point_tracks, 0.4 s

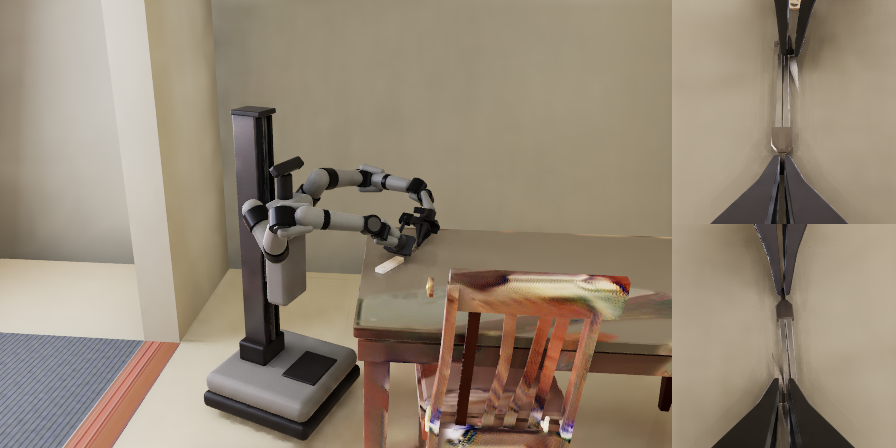R 254 94 2088, 44 34 83, 84 18 -51, 6. L 303 70 2164, -33 88 -35, -88 -16 44, 3. Base. Camera 1565, 0 -94 -34
0: (395.7, 239.9, 1.988)
1: (404.5, 249.9, 2.095)
2: (411.1, 251.4, 2.082)
10: (428.0, 214.7, 2.206)
11: (415.8, 242.7, 2.169)
12: (421.8, 243.8, 2.159)
base: (0.000, 0.000, 0.000)

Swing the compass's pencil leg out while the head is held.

0: (392.0, 237.9, 1.999)
1: (403.2, 248.7, 2.100)
2: (408.1, 249.9, 2.089)
10: (428.4, 214.7, 2.207)
11: (416.8, 242.8, 2.170)
12: (421.9, 243.8, 2.161)
